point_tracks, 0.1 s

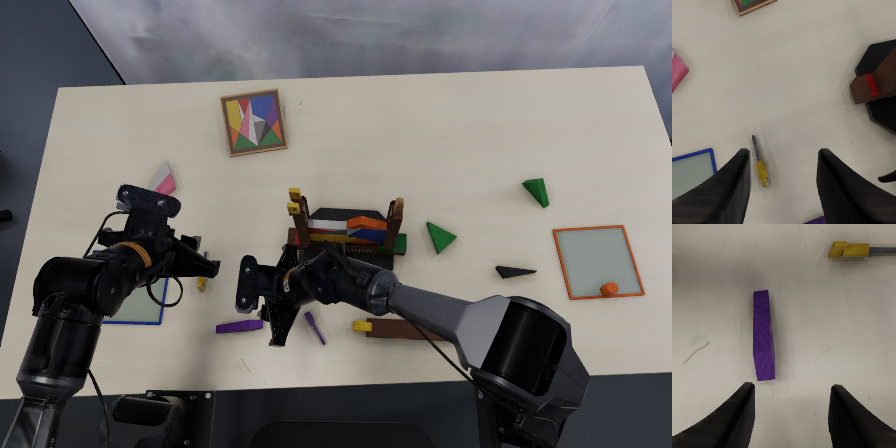R -120 134 803, -50 32 81, 8 -91 41, 38. L -228 23 693, 12 -20 97, 96 28 -6, 33. Camera 907, -1 -37 -93
0: (296.3, 287.1, 0.706)
1: (263.9, 318.4, 0.791)
2: (268.5, 285.5, 0.815)
10: (139.4, 262.2, 0.576)
11: (199.2, 244.7, 0.691)
12: (165.4, 234.6, 0.694)

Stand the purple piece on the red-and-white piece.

0: (277.8, 302.6, 0.727)
1: (252.5, 334.0, 0.814)
2: (253.4, 300.6, 0.836)
10: (125.7, 290.3, 0.587)
11: (180.0, 262.4, 0.703)
12: (144.1, 259.5, 0.703)
